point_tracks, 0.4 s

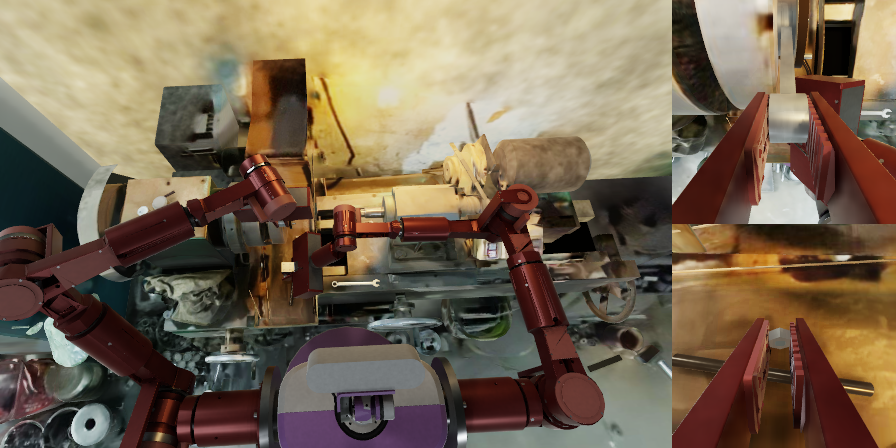R -142 151 1081, -56 35 75, -6 -92 38, 9. L -131 -5 902, 1 30 95, 100 -5 0, 16. Camera 1105, -1 -38 -92
0: (307.8, 265.0, 0.990)
1: (287.3, 280.9, 1.075)
2: (287.2, 271.0, 1.087)
10: (273.6, 204.8, 0.788)
11: (289.5, 221.5, 0.902)
12: (274.6, 222.2, 0.902)

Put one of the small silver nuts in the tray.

0: (306.5, 267.9, 1.019)
1: (286.7, 285.3, 1.101)
2: (286.7, 271.3, 1.118)
10: (273.6, 204.8, 0.788)
11: (286.1, 221.7, 0.902)
12: (277.9, 222.1, 0.902)
